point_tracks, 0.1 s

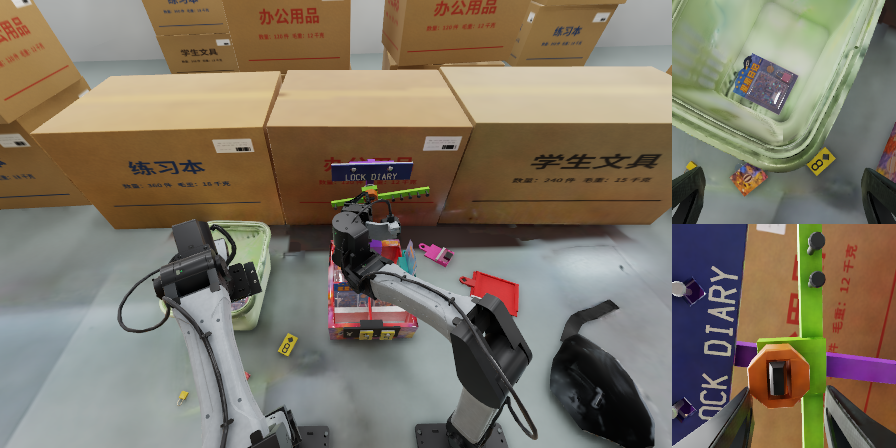R 76 -54 727, 31 -69 65, 17 71 68, 46. L -237 148 620, -16 31 94, 92 -30 26, 95. Camera 822, -2 -68 -73
0: (353.0, 236.9, 0.649)
1: (364.1, 193.1, 0.705)
2: (366.8, 212.7, 0.750)
10: (215.2, 285.5, 0.507)
11: (254.4, 281.8, 0.635)
12: (201.1, 301.0, 0.605)

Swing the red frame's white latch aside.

0: (352.8, 240.8, 0.633)
1: (365.0, 195.6, 0.687)
2: (367.2, 215.2, 0.732)
10: (215.2, 285.5, 0.508)
11: (254.6, 281.7, 0.635)
12: (201.0, 300.9, 0.605)
